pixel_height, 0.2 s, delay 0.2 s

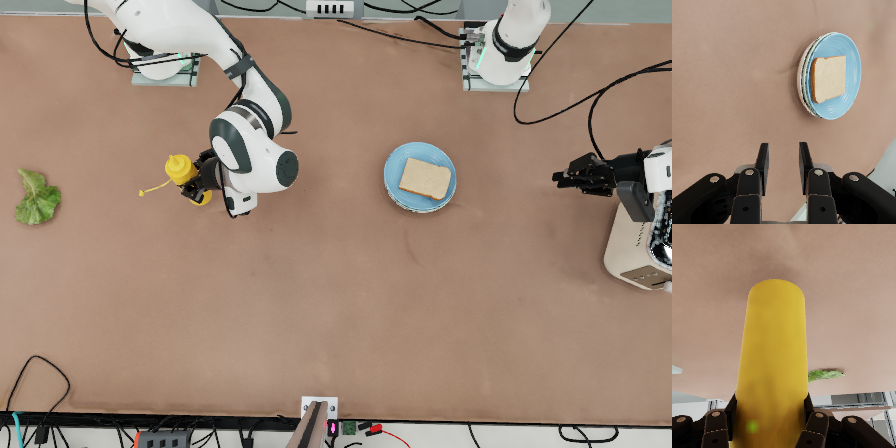R -365 899 423, -78 59 23, -30 -3 -95, 52. L 520 848 390, -62 75 21, -69 -66 31, 28. Camera 1051, 0 95 32, 100 0 0

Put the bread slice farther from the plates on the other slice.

R185173162504498501459 L604184230493501477501
